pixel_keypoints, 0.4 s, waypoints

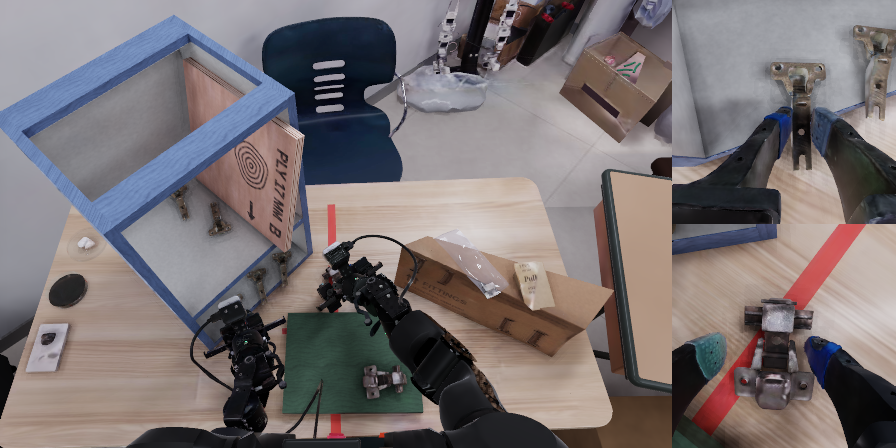R -2 124 981, -40 -3 92, 79 -52 32, 57. L -205 195 931, -34 -33 88, 90 -38 21, 14. Camera 925, -1 -52 -85

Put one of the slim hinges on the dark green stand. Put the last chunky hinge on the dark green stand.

R524595505496586514503578495 L414685500409633499400639502
